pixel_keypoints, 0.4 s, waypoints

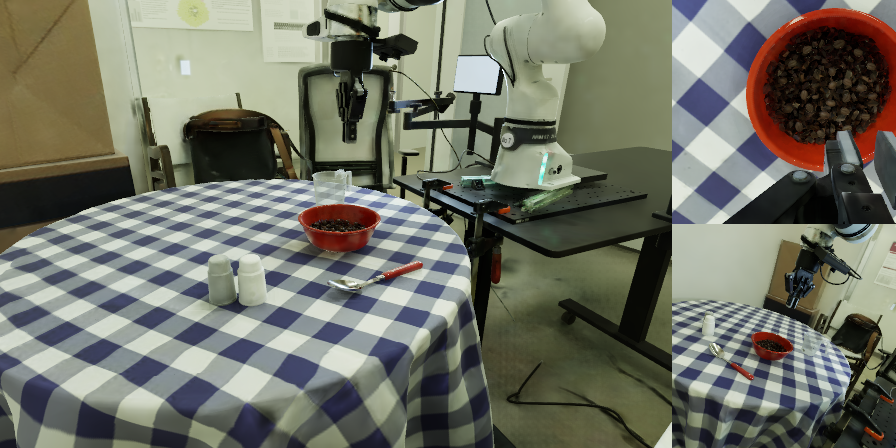R 25 -164 785, 0 96 30, 25 29 -92, 17. Camera 347, 0 -93 -37

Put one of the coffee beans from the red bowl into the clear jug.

R497383561494468566500476572
